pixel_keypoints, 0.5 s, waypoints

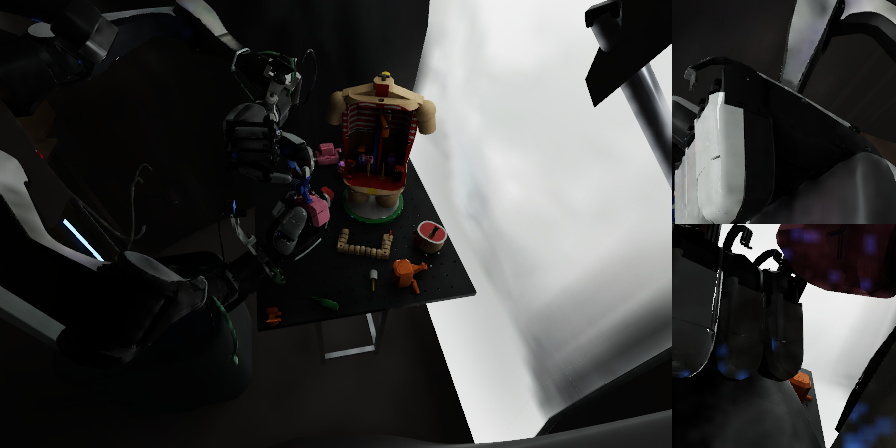R -42 -29 579, 72 -7 -69, -60 43 -67, 41, tips 50 112 75, 54 47 80, 28 80 14, 41 79 -2, 54 79 -14. L -65 -84 549, 53 85 2, -65 43 -63, 28, tips 39 -101 74, 39 -47 76, 23 -73 15, 37 -72 0, 52 -72 -12. Camera 630, -2 -65 -76

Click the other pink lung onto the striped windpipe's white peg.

R435485500484468491467483509t500500500i500500500 L463178421515276438519272502t499491502i500508502
